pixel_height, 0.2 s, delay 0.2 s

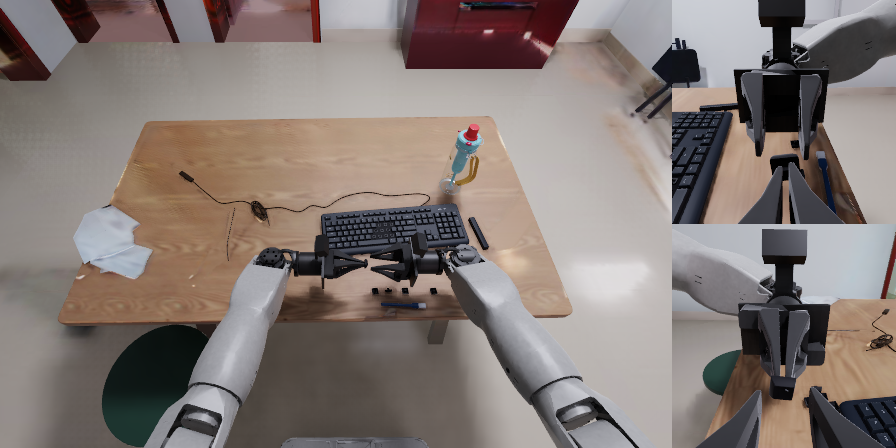R 95 714 370, -100 0 -1, -1 -1 100, 30. L 56 719 368, 100 1 0, 0 0 -100, 4. Base. Head 0 56. Camera 842, 0 83 56, 100 0 0

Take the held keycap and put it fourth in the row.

R370263128500500500501 L359264123500500500496 B500500500
